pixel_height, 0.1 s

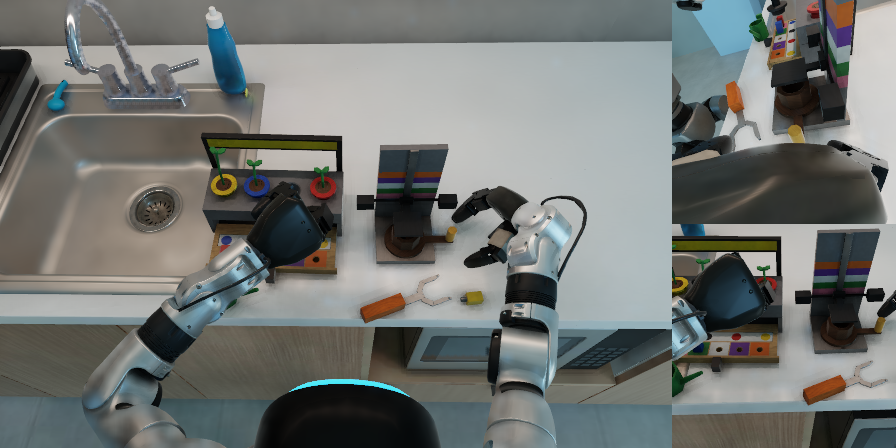R 184 676 379, -87 48 -14, -1 27 96, 91, tips -44 28 119, -48 130 116, -61 44 48. L -77 606 377, -7 77 64, 97 -9 22, 15, tips 37 77 120, 38 97 115, 60 45 47. Camera 722, -2 86 51, 100 2 0

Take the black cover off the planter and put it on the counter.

R461236045500500500505t500500500i500499500 L298230115501500501485t500500500i500501500
